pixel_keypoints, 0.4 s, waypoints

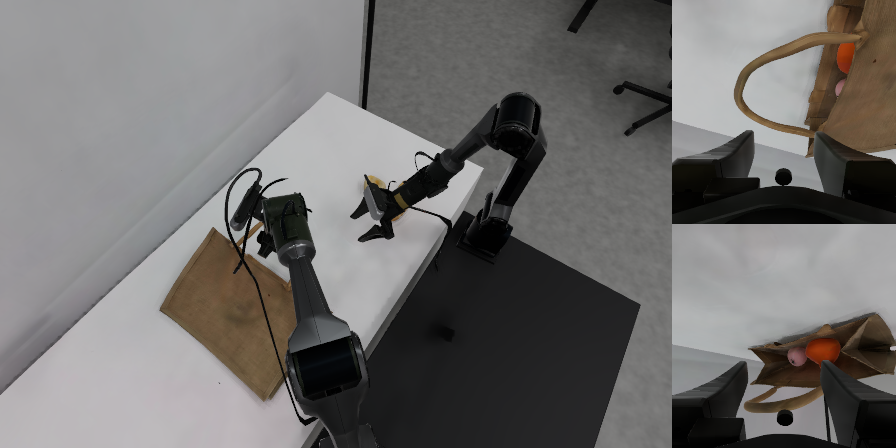R 61 7 1031, -73 50 46, 25 83 -49, 65. L -126 12 856, -20 15 97, -48 85 -23, 50. Camera 1021, 0 -51 -86

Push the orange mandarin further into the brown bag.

done
